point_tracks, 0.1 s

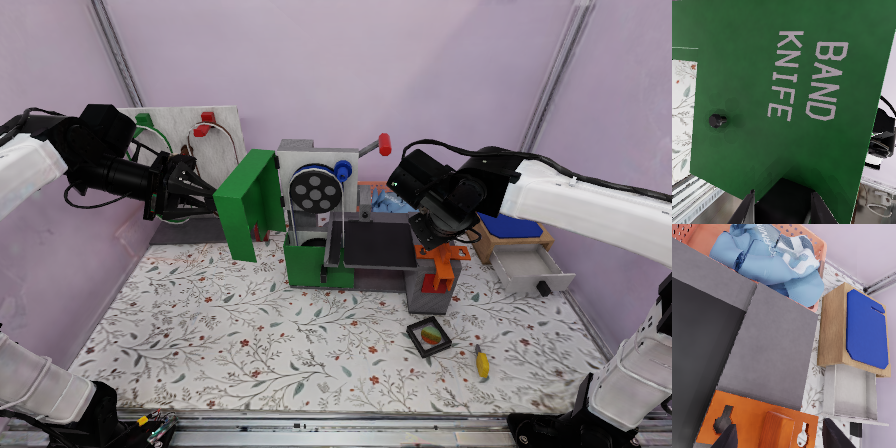R 199 4 630, 19 12 97, 85 -51 -11, 49. L -220 -41 554, 90 24 36, 41 -74 -53, 35. Camera 647, -1 -77 -64
0: (446.2, 217.9, 0.513)
1: (421.9, 235.1, 0.633)
2: (453.1, 217.2, 0.626)
10: (130.0, 179.9, 0.510)
11: (211.9, 187.4, 0.539)
12: (205.5, 212.2, 0.568)

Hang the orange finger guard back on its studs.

0: (453.8, 212.8, 0.515)
1: (428.2, 238.4, 0.631)
2: (461.4, 223.8, 0.626)
10: (130.0, 179.9, 0.510)
11: (211.6, 188.7, 0.540)
12: (205.9, 211.0, 0.567)
